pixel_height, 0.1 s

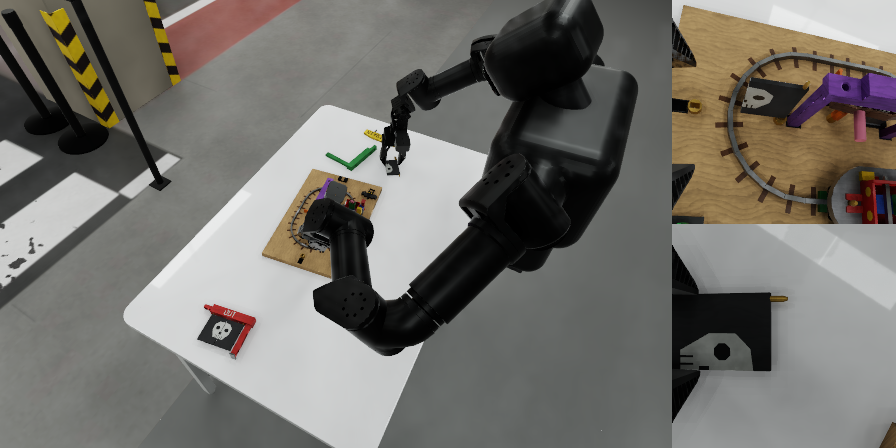R 217 1073 1175, 0 100 0, -100 0 -6, 49. L -60 950 716, -17 87 47, 93 30 -21, 61. Camera 1082, 0 78 63, 100 0 0

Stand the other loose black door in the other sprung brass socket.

R392163009500500500457 L314239132500500500501
